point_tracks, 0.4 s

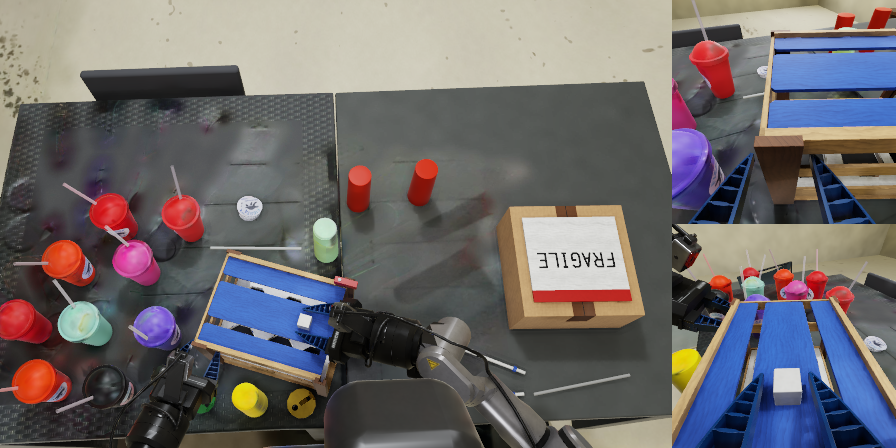R -59 191 1132, -89 -10 44, 28 -89 37, 43. L -264 251 1163, 25 -65 72, 96 25 -11, 51. Camera 1308, -1 -38 -92
0: (361.8, 333.5, 1.079)
1: (300.6, 337.8, 1.120)
2: (310.3, 306.9, 1.144)
10: (177.2, 401.4, 1.077)
11: (220.7, 354.4, 1.160)
12: (187.5, 344.6, 1.167)

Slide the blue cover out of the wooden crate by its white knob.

0: (361.8, 333.1, 1.079)
1: (304.0, 326.7, 1.128)
2: (307.1, 317.0, 1.136)
10: (176.8, 401.2, 1.077)
11: (211.6, 351.7, 1.161)
12: (197.0, 347.3, 1.165)
